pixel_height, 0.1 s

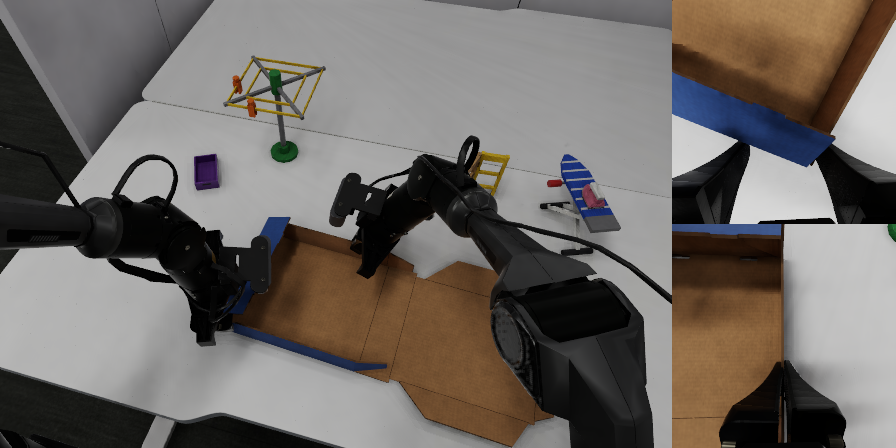R 36 649 431, -42 90 16, 31 -2 95, 2. L -165 647 325, 9 99 11, 5 11 -99, 69. Camera 689, 0 81 59, 100 0 0

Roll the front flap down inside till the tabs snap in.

R357246040499500501498 L225302040488510501507
